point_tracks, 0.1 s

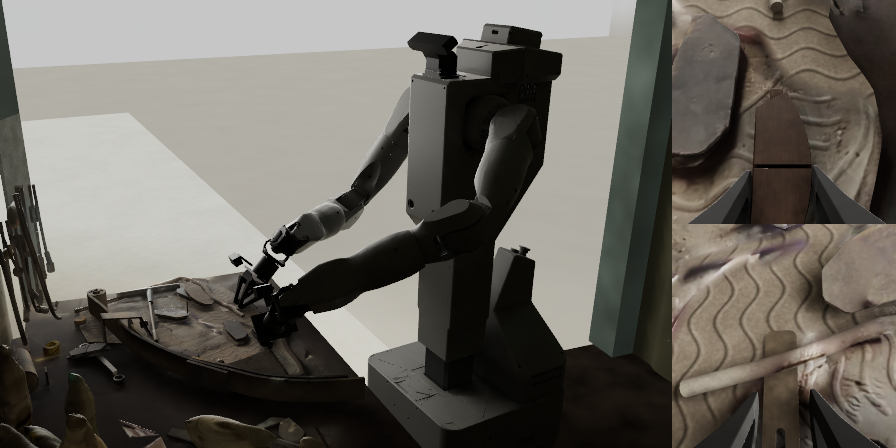R -265 216 1922, -60 79 -11, -44 -22 87, 31. L -176 280 1744, -33 47 82, 87 -17 45, 37. Base. Camera 876, 0 -94 -34
0: (266.5, 267.6, 1.935)
1: (243.0, 305.3, 1.900)
2: (237.0, 299.4, 1.945)
10: (278.2, 318.9, 1.646)
11: (276.0, 333.2, 1.757)
12: (255.2, 338.8, 1.731)
base: (0.000, 0.000, 0.000)

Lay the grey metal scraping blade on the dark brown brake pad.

0: (266.7, 268.0, 1.936)
1: (243.0, 305.5, 1.904)
2: (237.8, 300.5, 1.942)
10: (278.2, 318.9, 1.645)
11: (269.5, 335.0, 1.748)
12: (262.1, 336.9, 1.739)
